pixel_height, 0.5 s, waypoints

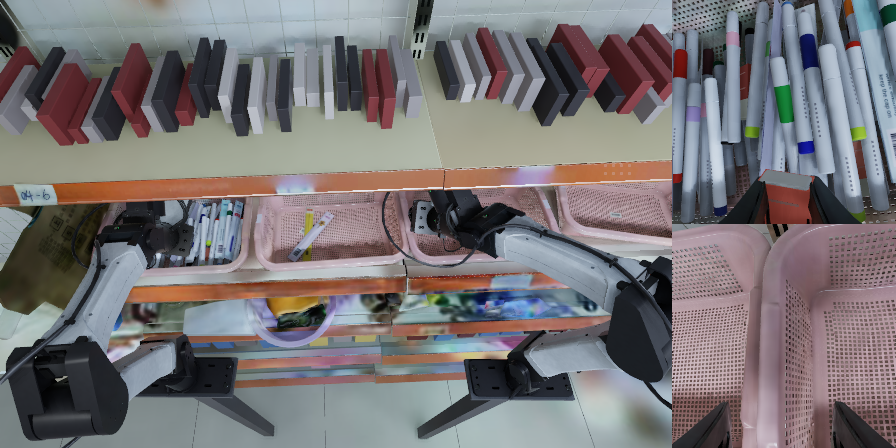R 184 723 497, -21 73 65, 97 22 7, 47. L -364 743 454, -12 83 54, 98 20 -8, 20. Camera 867, -1 84 55, 100 1 0

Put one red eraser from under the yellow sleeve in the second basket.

R422214144500500500499 L269217148527499489493
